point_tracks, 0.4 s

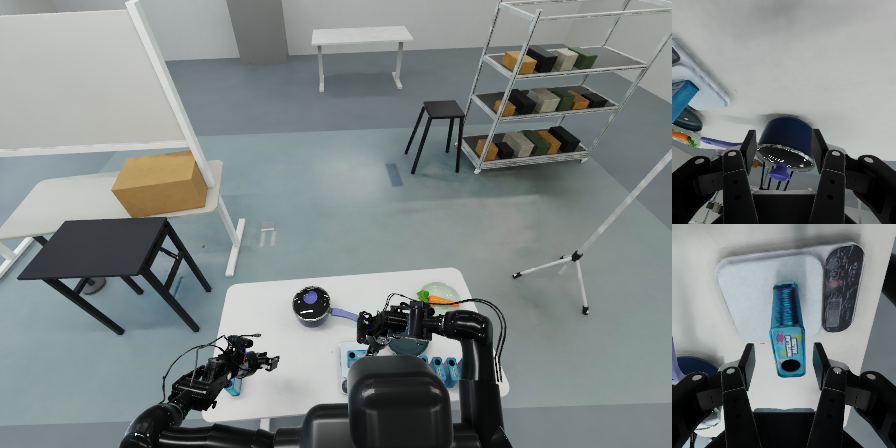R 115 477 1109, -25 65 71, -7 72 -69, 54. L -239 491 1085, 42 22 88, -89 -7 45, 56. Camera 1296, -3 -69 -73
0: (377.7, 338.7, 1.023)
1: (366.5, 340.8, 1.134)
2: (366.5, 361.0, 1.083)
10: (248.8, 363.6, 0.980)
11: (263.1, 354.5, 1.102)
12: (279.3, 360.1, 1.068)

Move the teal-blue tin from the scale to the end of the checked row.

0: (368.7, 338.4, 1.024)
1: (357.5, 341.2, 1.133)
2: (359.0, 361.7, 1.081)
10: (239.7, 367.3, 0.975)
11: (253.8, 357.1, 1.098)
12: (270.7, 360.4, 1.068)
